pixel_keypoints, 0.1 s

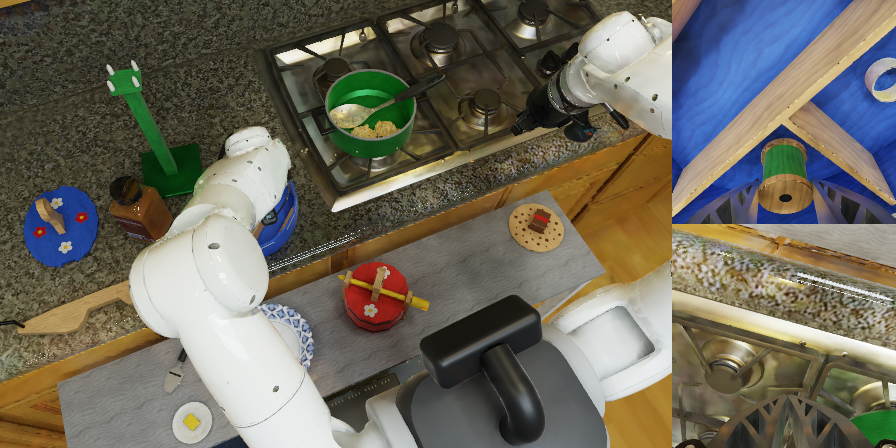R 356 -193 965, -9 10 99, -80 59 -13, 0. L -172 -63 1097, -14 12 98, -93 33 -17, 29. Camera 977, 0 -46 -89

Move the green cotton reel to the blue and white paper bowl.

R719316500690344500682353500 L418433478411454481429445480
